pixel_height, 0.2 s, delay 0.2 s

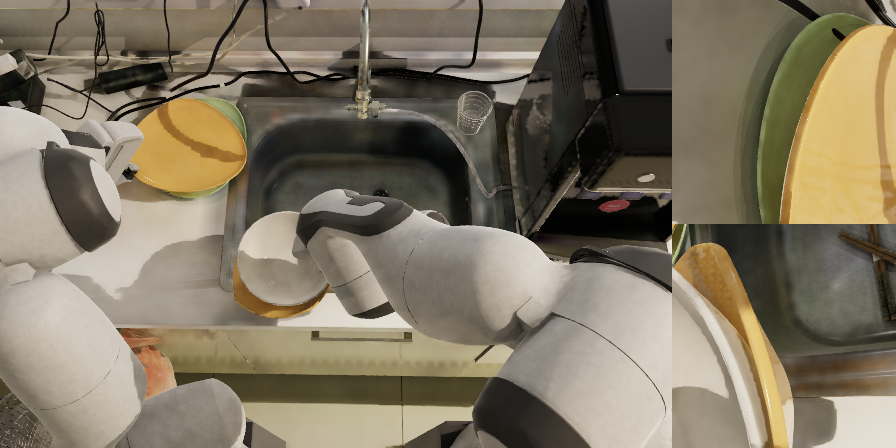R -20 1002 331, -54 84 11, 82 55 -17, 10. L -417 1062 553, 43 83 35, 61 -56 56, 5. Camera 1343, -1 92 38, 100 1 0

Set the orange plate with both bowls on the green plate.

R331270341500500500490 L129179249492503514495
